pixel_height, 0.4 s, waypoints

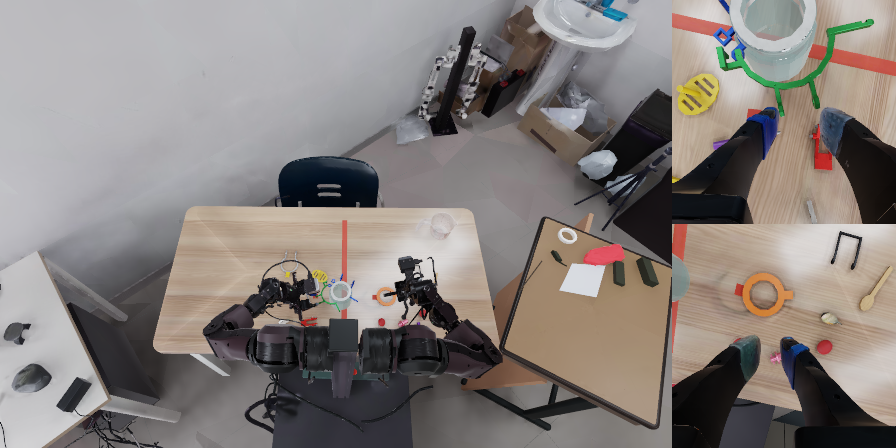R 220 1154 449, -9 91 41, 97 0 22, 14. L -67 1231 438, 65 75 11, 19 -1 -98, 30. Camera 1337, 0 86 51, 100 0 0

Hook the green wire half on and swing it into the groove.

R404288183500500500501 L316299100502517501470
